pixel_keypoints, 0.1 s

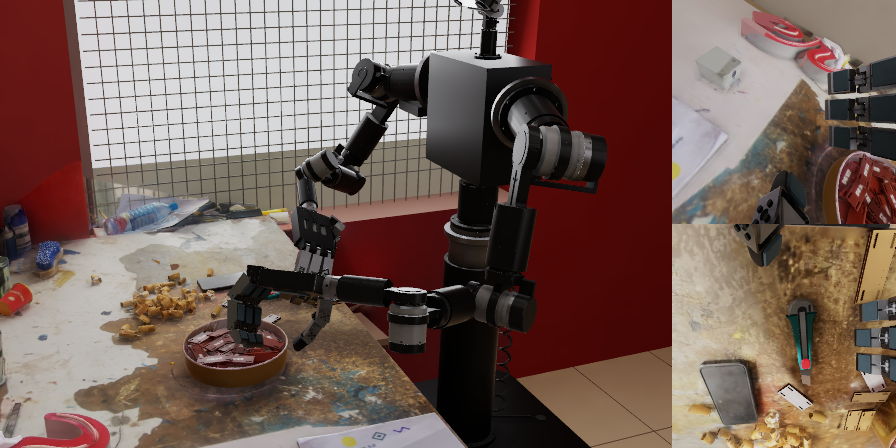R -76 141 2088, -41 71 57, 45 -38 80, 114, tips -112 -40 144, -160 -171 124, -136 -196 130, -109 -214 123. L -109 231 1518, -12 99 -4, -97 -13 -19, 58, tips -112 60 135, -120 128 137, -94 145 136, -70 163 128. Camera 887, 0 -94 -34

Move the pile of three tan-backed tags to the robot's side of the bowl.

R491532500460596500484563500t500500500i501501500r500500500 L452586500425674500462680500t500501499i500500500m500500500
